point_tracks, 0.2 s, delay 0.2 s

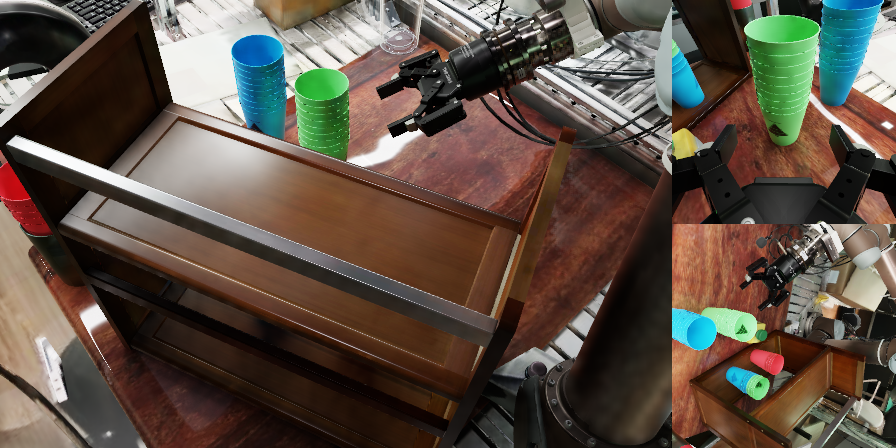R 69 -162 861, -90 38 24, -13 -73 68, 87. Camera 723, 1 -60 -80
0: (461.9, 76.3, 0.832)
1: (390.5, 135.5, 0.825)
2: (377.1, 91.1, 0.897)

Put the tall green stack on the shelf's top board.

0: (399.9, 105.8, 0.855)
1: (329.9, 163.6, 0.848)
2: (321.6, 118.2, 0.920)
